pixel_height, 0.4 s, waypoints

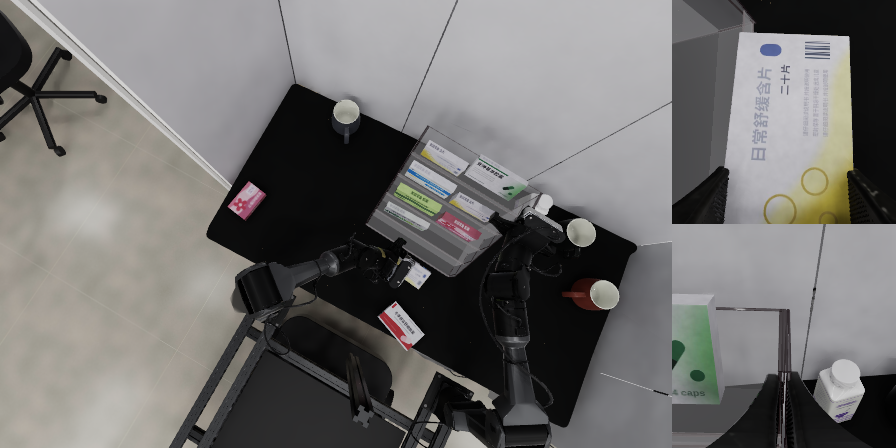R 428 751 159, 50 42 76, 84 0 -55, 2. L 183 991 59, 62 78 -6, -53 36 -77, 53. Camera 1065, 0 98 17, 100 0 0

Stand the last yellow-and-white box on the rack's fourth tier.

R529213313500500500498 L424251143570511468483
